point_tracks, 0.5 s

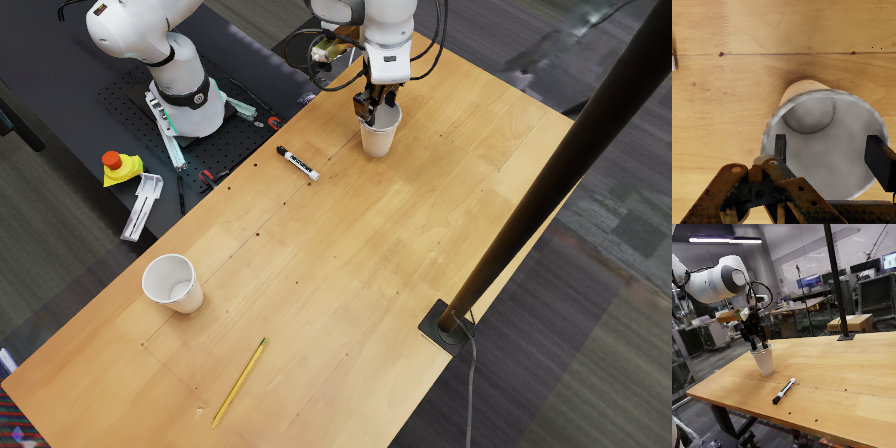R 88 -229 978, 2 44 90, 67 -67 32, 57. Camera 893, -2 -44 -90
0: (383.4, 69.0, 0.871)
1: (367.2, 123.4, 0.966)
2: (391.2, 100.9, 0.991)

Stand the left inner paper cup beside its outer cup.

0: (383.5, 76.3, 0.885)
1: (367.0, 129.4, 0.980)
2: (390.9, 107.2, 1.005)
